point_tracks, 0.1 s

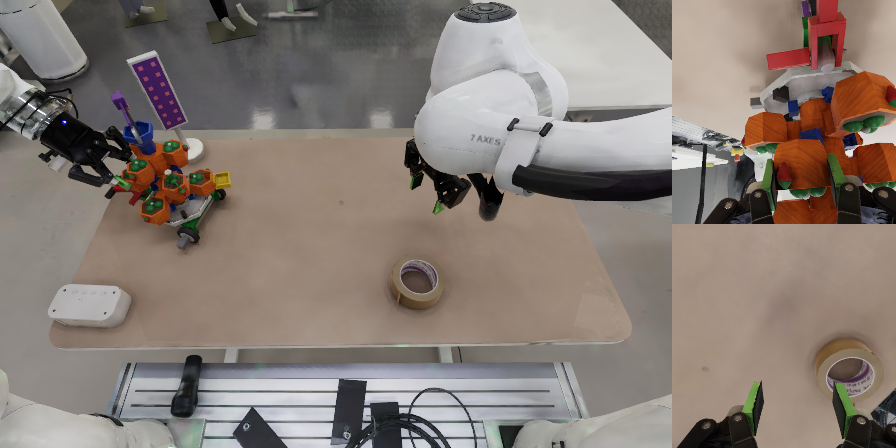R 178 -53 692, 2 57 82, 53 69 -49, 67. L -437 -102 763, 69 55 47, 27 -80 54, 47. Camera 721, -2 -56 -83
0: (440.6, 151.7, 0.593)
1: (412.7, 182.6, 0.713)
2: (441.8, 211.7, 0.671)
10: (76.0, 140.0, 0.707)
11: (142.3, 165.7, 0.781)
12: (124.4, 188.3, 0.745)

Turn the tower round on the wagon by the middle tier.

0: (440.6, 151.7, 0.593)
1: (412.7, 182.6, 0.713)
2: (441.9, 211.8, 0.670)
10: (71.9, 149.5, 0.692)
11: (140.8, 169.6, 0.775)
12: (127.7, 193.2, 0.738)
